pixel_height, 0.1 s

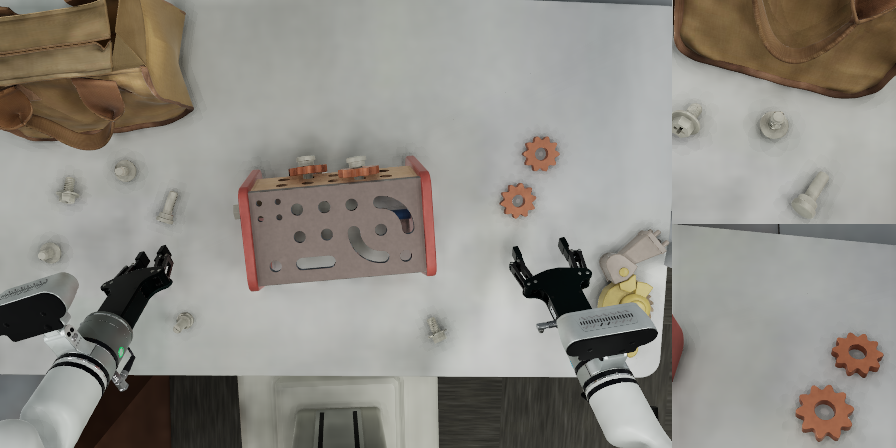R 293 784 -143, -11 79 61, 98 -1 19, 61. L -247 732 -142, 7 91 41, 94 -20 29, 28. Camera 858, 0 99 -13, 100 0 0

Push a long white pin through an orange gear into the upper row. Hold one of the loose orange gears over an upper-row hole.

R540254073500501501501 L152260120501506502505
